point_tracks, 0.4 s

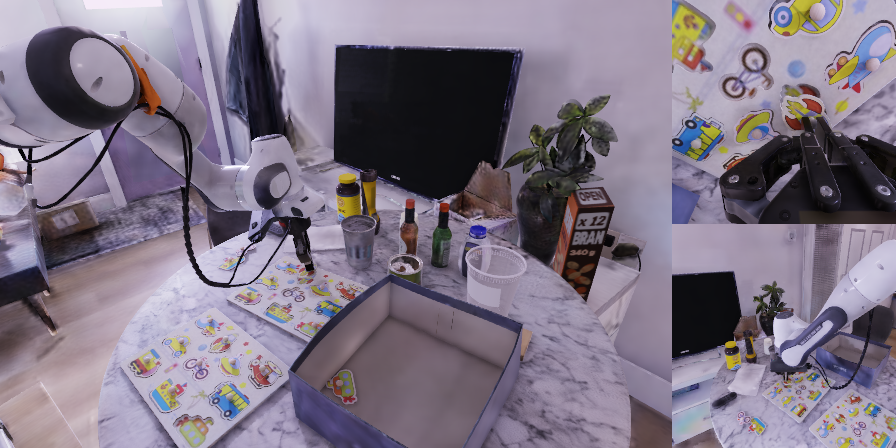R -70 105 979, 22 85 48, -10 -47 88, 11. Camera 599, -6 -88 -48
0: (296.6, 225.4, 0.921)
1: (309.3, 268.0, 0.965)
2: (308.9, 261.2, 0.992)

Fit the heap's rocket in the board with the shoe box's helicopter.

0: (295.2, 225.9, 0.922)
1: (307.8, 267.4, 0.970)
2: (307.8, 263.0, 0.988)
